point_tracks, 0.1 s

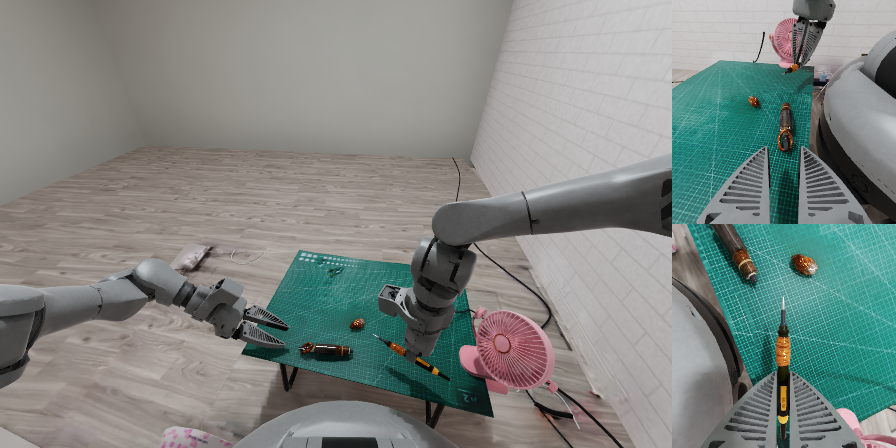R 184 313 645, 6 75 66, 56 -57 60, 13. L -143 289 704, 83 49 28, -4 54 -84, 40. Base. Camera 691, 1 -84 -54
0: (420.5, 330.8, 0.566)
1: (410.6, 361.7, 0.635)
2: (415.9, 349.7, 0.655)
10: (238.1, 317.0, 0.671)
11: (278.4, 345.9, 0.679)
12: (283.3, 325.4, 0.729)
base: (0.000, 0.000, 0.000)

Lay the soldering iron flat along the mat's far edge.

0: (408.3, 325.0, 0.580)
1: (401.0, 352.1, 0.655)
2: (404.1, 344.9, 0.667)
10: (238.1, 317.0, 0.671)
11: (278.3, 346.1, 0.679)
12: (283.3, 325.3, 0.730)
